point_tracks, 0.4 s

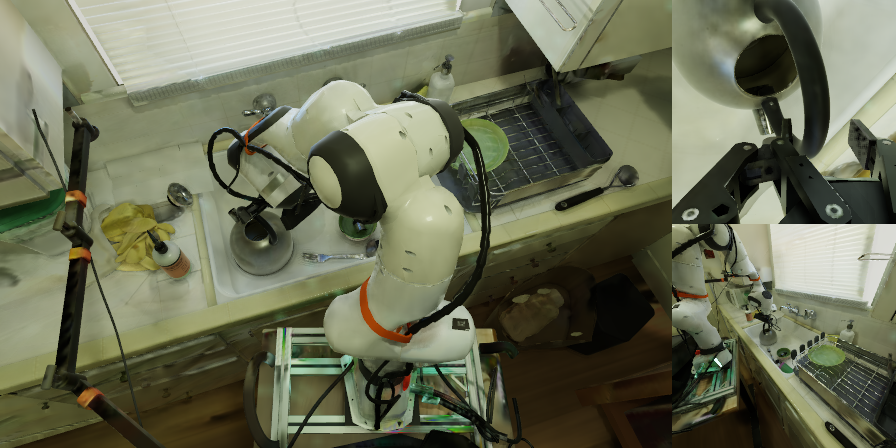R -229 -25 1161, -56 41 72, -53 48 -70, 49. Camera 1075, 0 -45 -89
0: (271.3, 194.3, 1.075)
1: (259.4, 208.9, 1.186)
2: (242.2, 221.0, 1.137)

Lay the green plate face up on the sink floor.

0: (283.7, 181.7, 1.025)
1: (270.5, 198.4, 1.135)
2: (252.5, 209.9, 1.087)
